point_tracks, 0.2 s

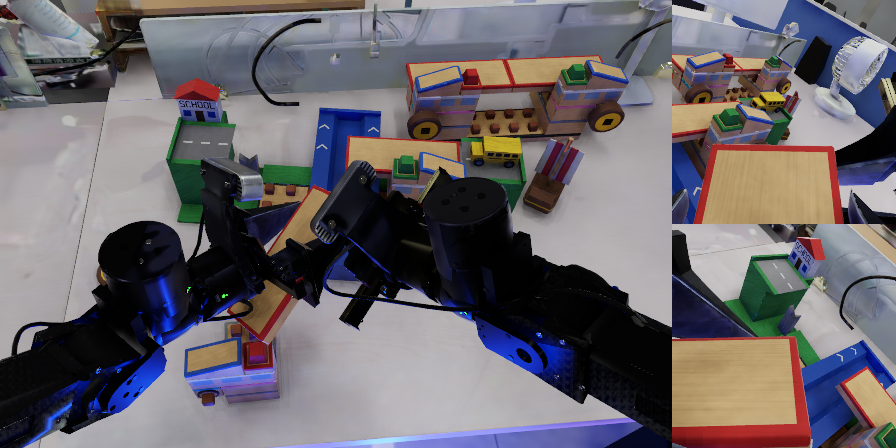R 13 0 589, -61 -30 74, 56 -82 12, 13. L -21 -2 583, 76 -46 46, 63 31 -72, 79. Camera 710, 1 -56 -83
0: (434.0, 264.7, 0.501)
1: (339.6, 236.7, 0.587)
2: (357.2, 210.5, 0.591)
10: (214.2, 282.4, 0.528)
11: (346.0, 238.0, 0.548)
12: (287.4, 207.9, 0.619)

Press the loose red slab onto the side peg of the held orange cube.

0: (433.7, 261.6, 0.497)
1: (342.3, 229.0, 0.584)
2: (353.1, 213.0, 0.587)
10: (214.0, 283.8, 0.529)
11: (347.1, 241.2, 0.547)
12: (286.8, 210.2, 0.621)
